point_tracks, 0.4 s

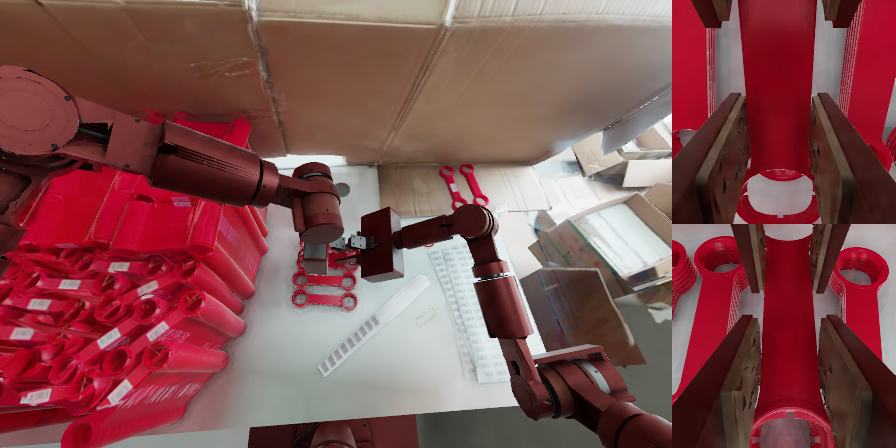R 14 72 666, -77 27 58, 4 -88 47, 19. L -36 71 668, -1 48 88, -4 88 -48, 20. Base. Head 0 62. Camera 688, 1 -47 -88
0: (387.9, 243.1, 0.596)
1: (341.9, 263.5, 0.656)
2: (342.5, 247.5, 0.675)
10: (318.0, 231.0, 0.562)
11: (319.9, 262.9, 0.658)
12: (321.1, 246.9, 0.677)
base: (0.000, 0.000, 0.000)
head: (0.001, 1.082)

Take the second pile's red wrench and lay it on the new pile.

0: (388.0, 243.1, 0.596)
1: (342.1, 259.5, 0.661)
2: (342.3, 251.4, 0.670)
10: (318.0, 231.1, 0.562)
11: (319.7, 265.8, 0.655)
12: (321.2, 244.3, 0.680)
base: (0.000, 0.000, 0.001)
